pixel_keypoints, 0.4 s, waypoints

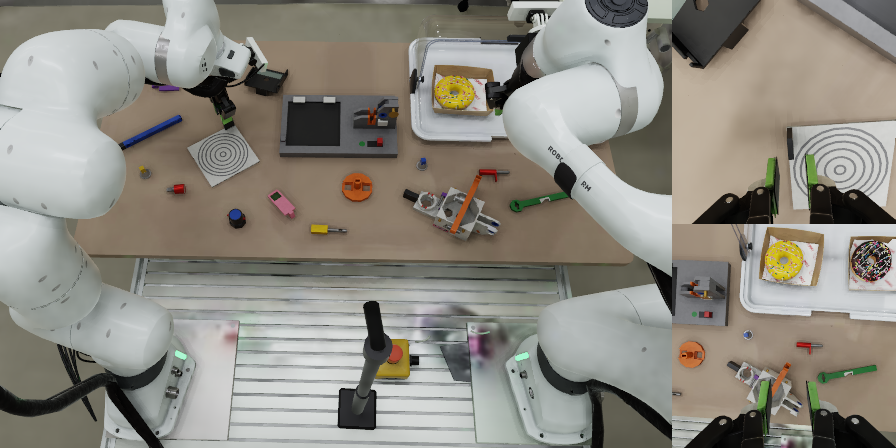R 305 -205 928, -1 12 99, 100 -5 2, 36. L -256 -252 1203, 0 43 90, 55 75 -36, 28. Camera 1051, 0 -42 -91

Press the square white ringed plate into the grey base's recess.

R699286500655327500690325500 L381301532397363529386338530
